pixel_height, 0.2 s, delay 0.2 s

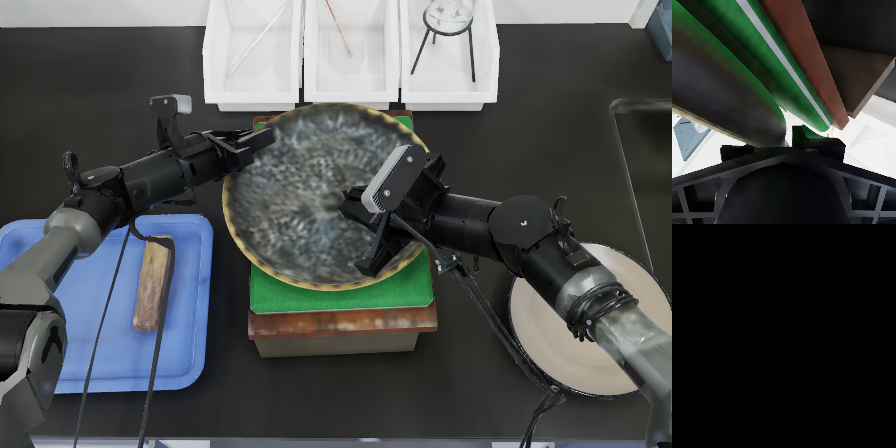R 12 651 383, -73 50 47, -52 4 -85, 5. L -119 694 512, 74 29 61, -63 62 47, 14. Camera 869, -2 88 48, 100 2 0

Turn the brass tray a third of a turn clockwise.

R356204218500500500495 L243111213504499494518
